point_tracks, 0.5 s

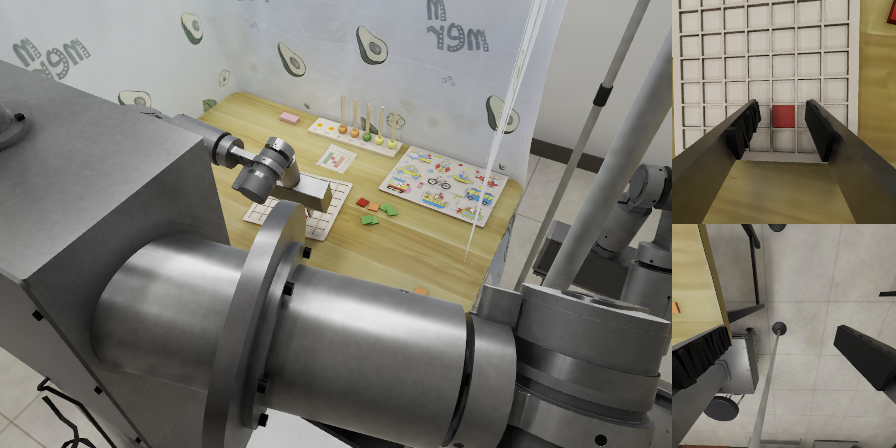R 411 146 865, 1 66 75, 87 37 -34, 96. L -85 -37 1215, 8 35 93, 93 30 -19, 42. Camera 890, -1 -69 -72
0: (593.9, 266.0, 0.775)
1: (535.0, 292.8, 0.885)
2: (602.2, 320.5, 0.846)
10: (294.2, 188.7, 1.103)
11: (313.3, 212.7, 1.209)
12: (290.3, 205.4, 1.221)

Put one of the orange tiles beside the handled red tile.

10: (294.0, 186.8, 1.100)
11: (313.2, 211.0, 1.206)
12: (290.2, 203.7, 1.218)
